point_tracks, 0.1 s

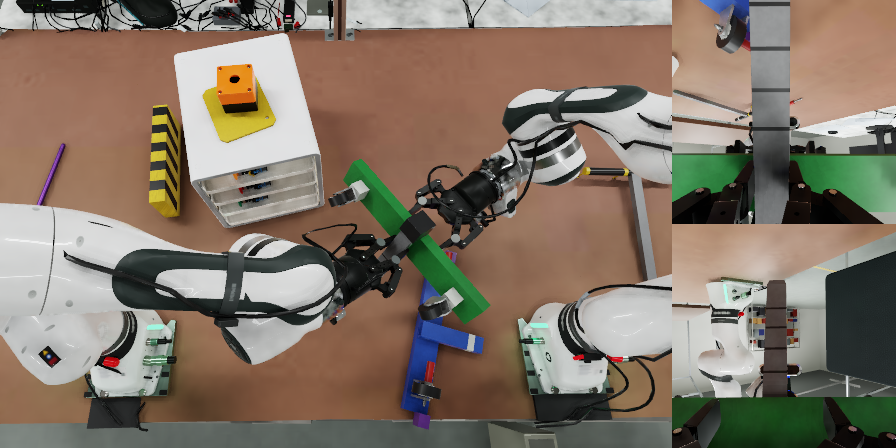R 170 21 809, -80 58 -12, 59 75 -29, 87. L 115 46 769, 73 -36 58, -61 -74 29, 30. Camera 1039, -1 -36 -93
0: (465.6, 200.2, 0.824)
1: (403.2, 214.6, 0.825)
2: (437.8, 255.0, 0.794)
10: (352.2, 275.4, 0.698)
11: (387.8, 238.1, 0.776)
12: (404.7, 257.8, 0.761)

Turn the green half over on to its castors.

0: (455.9, 206.9, 0.822)
1: (393.3, 221.4, 0.823)
2: (427.8, 262.3, 0.791)
10: (352.2, 275.7, 0.699)
11: (392.9, 244.1, 0.771)
12: (399.6, 252.1, 0.765)
